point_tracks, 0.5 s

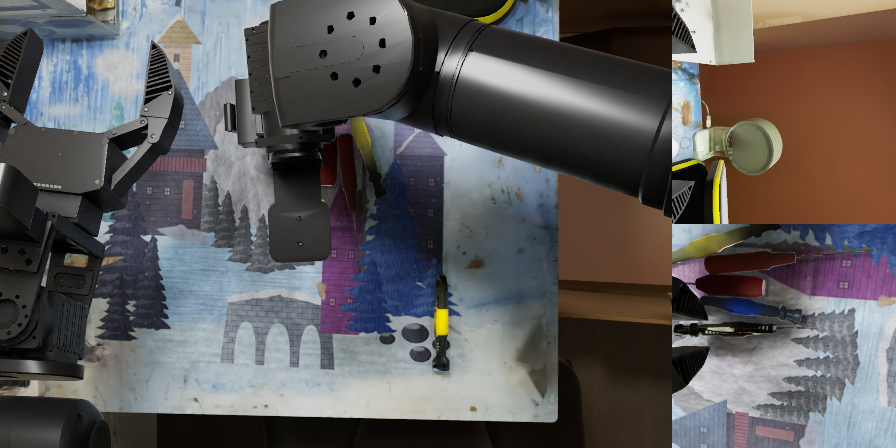R -51 -95 821, -7 -1 100, -99 8 -6, 21. L -183 -154 647, 14 -96 24, 99 12 -10, 94. Camera 853, -9 1 -100
0: (285.1, 112.5, 0.702)
1: (305.3, 126.4, 0.823)
2: (263.8, 129.3, 0.820)
10: (67.3, 171.7, 0.618)
11: (171.7, 32.9, 0.641)
12: (31.0, 19.3, 0.653)

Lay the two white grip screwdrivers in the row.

0: (287.1, 115.6, 0.717)
1: (307.8, 129.0, 0.838)
2: (266.0, 132.0, 0.836)
